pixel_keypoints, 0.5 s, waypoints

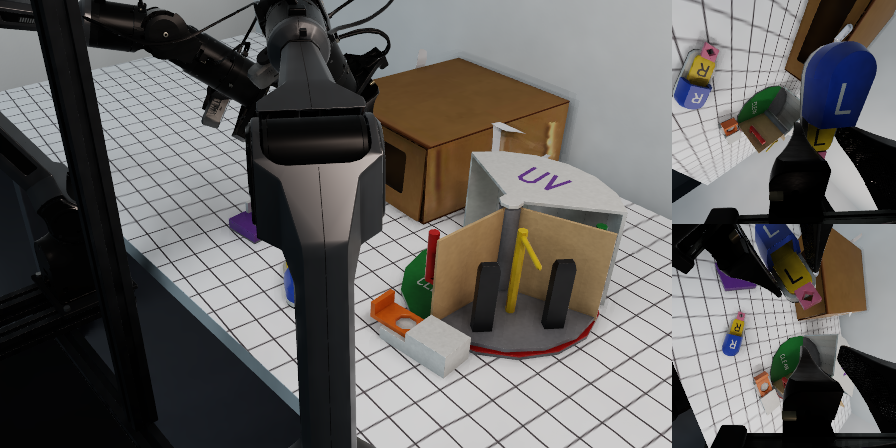R 19 -130 901, 29 36 89, 78 -63 1, 39. L -47 -151 982, 79 41 45, 35 -91 21, 43. Camera 626, 0 -85 -53

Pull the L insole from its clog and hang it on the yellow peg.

R463232482472342483491279500 L394277501475315499462364502
